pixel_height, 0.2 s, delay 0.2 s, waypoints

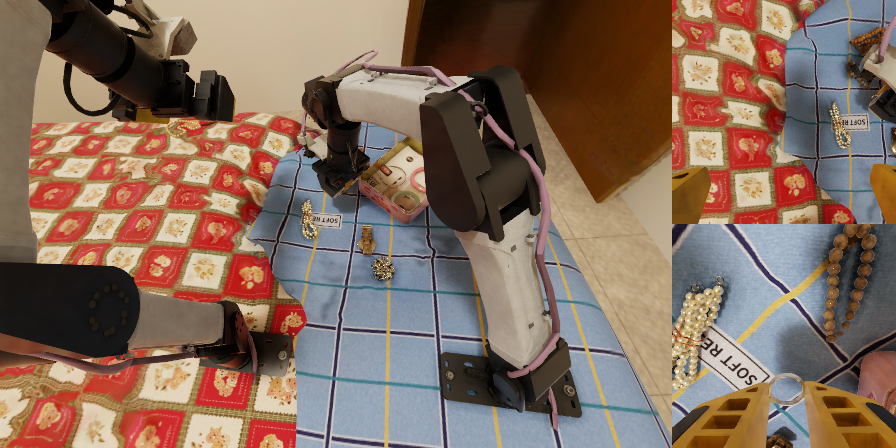R -32 495 406, -12 99 3, 73 7 68, 21. L -233 256 362, 8 89 45, 99 -3 -11, 94. Camera 562, -6 84 53, 100 8 0

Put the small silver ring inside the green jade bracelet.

R397169115498500498479 L193116306
